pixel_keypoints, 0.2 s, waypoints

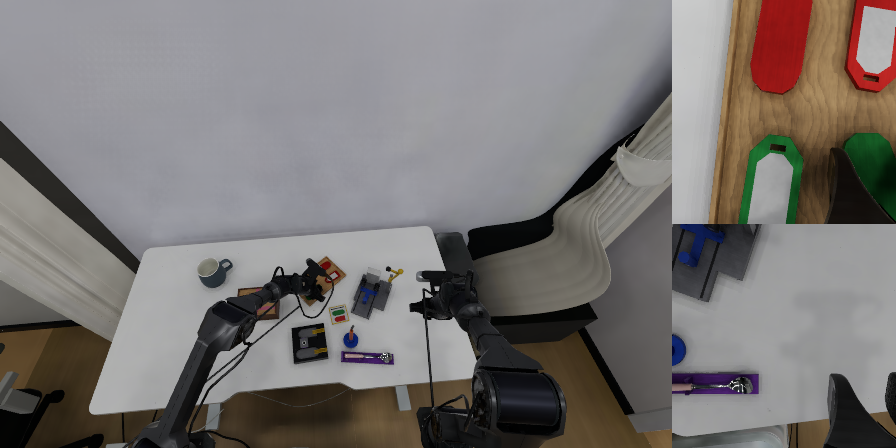R 264 241 852, 3 40 92, 100 0 -3, 24. L -71 235 1138, 35 24 90, 74 51 -43, 29. Camera 1058, -2 -62 -79

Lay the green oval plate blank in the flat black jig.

R608619500586630500605630500 L466592500485600502477590498
